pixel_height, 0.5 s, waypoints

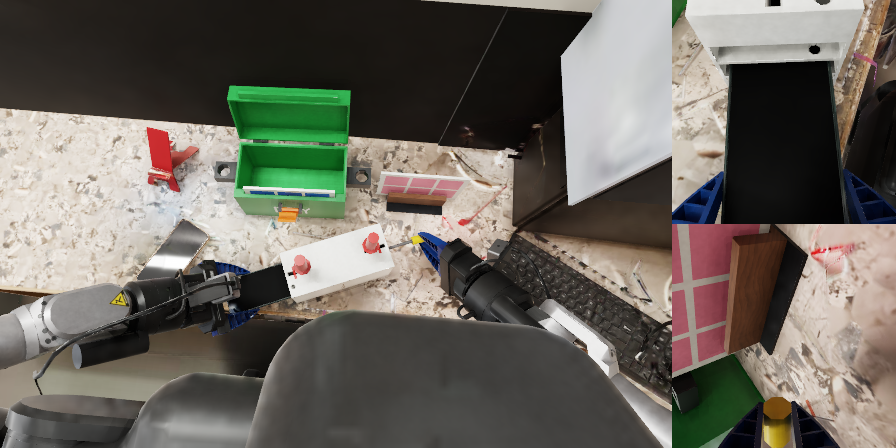R 170 849 193, -46 57 68, 17 81 -56, 16. L -172 855 93, 66 73 20, 29 0 -96, 71. Camera 914, 0 97 26, 100 0 0

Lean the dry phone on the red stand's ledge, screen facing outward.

R438237064500500500484 L227296059501501501481
